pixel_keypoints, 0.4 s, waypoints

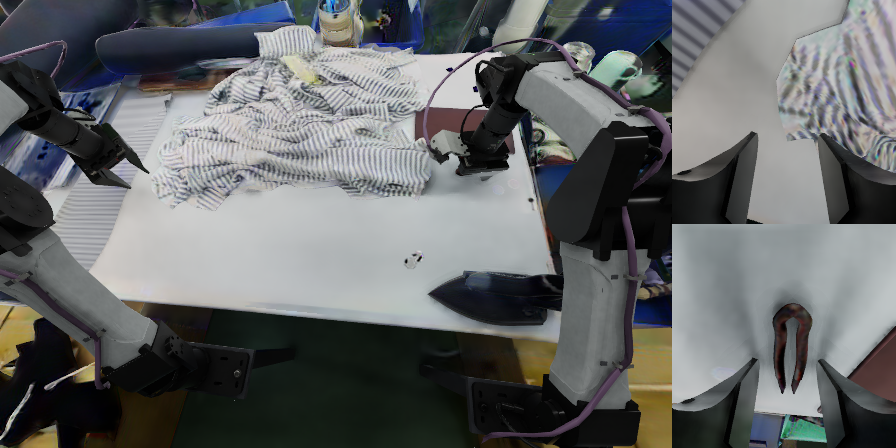R 345 -133 640, 1 43 90, -10 -90 43, 48. L -475 -114 625, 1 22 98, 72 -67 14, 50. Camera 566, -7 -41 -91

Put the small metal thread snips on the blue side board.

R670364506644423523640413490 L252391500312413501286443499
